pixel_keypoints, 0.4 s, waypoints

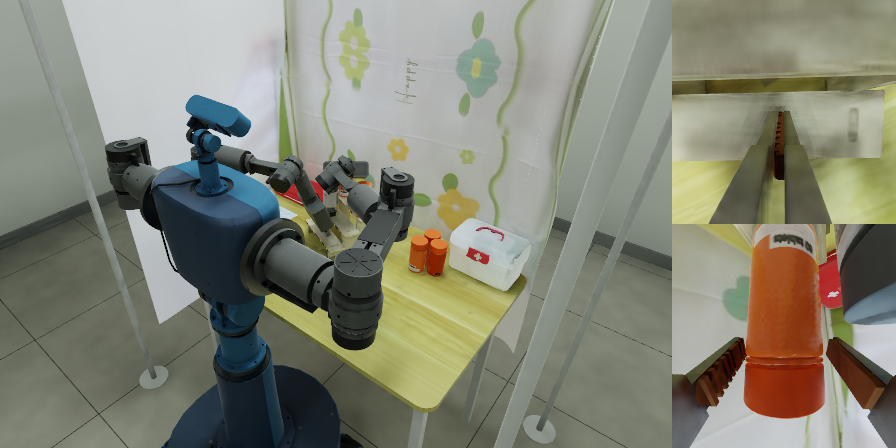R 31 -170 1545, 0 -3 100, -100 0 0, 61. L -29 28 1527, 32 68 65, 41 52 -75, 0. Camera 940, 0 -83 -56

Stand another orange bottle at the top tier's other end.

R510402465520408468499408468 L476465489490507489488502489
